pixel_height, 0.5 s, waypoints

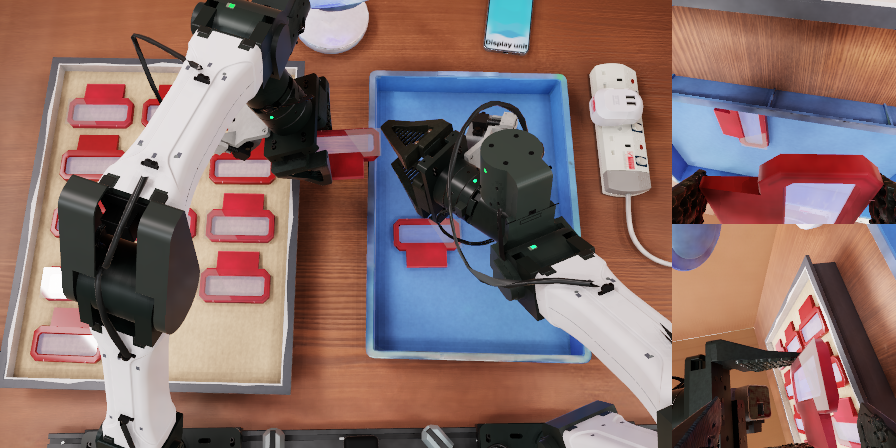R 65 712 320, -65 39 65, 25 92 -31, 64. L -22 748 330, 42 90 -15, 1 16 99, 70. Camera 888, -1 95 30, 100 1 0

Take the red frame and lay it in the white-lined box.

R394148176500501500506 L329155140500502500485
